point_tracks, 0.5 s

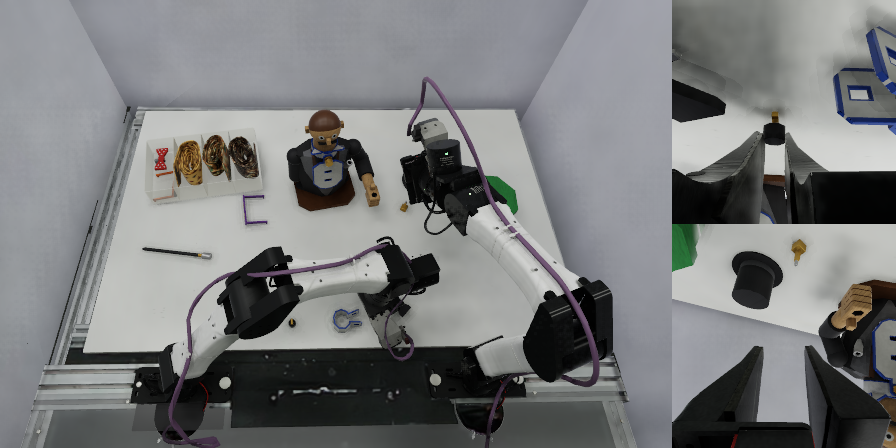R 187 -91 952, -13 -39 91, -95 30 -1, 37. L 61 145 1000, -11 34 93, -89 39 -25, 15. Camera 962, 3 -50 -87
0: (440.4, 200.7, 0.842)
1: (433.8, 178.4, 0.952)
2: (408.9, 186.2, 0.952)
10: (372.6, 274.8, 0.888)
11: (356.1, 290.3, 0.995)
12: (369.4, 283.9, 1.004)

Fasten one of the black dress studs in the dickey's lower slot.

0: (440.4, 200.7, 0.842)
1: (433.8, 178.3, 0.952)
2: (408.9, 186.2, 0.952)
10: (373.8, 267.1, 0.855)
11: (360.0, 283.0, 0.964)
12: (367.9, 279.2, 0.969)
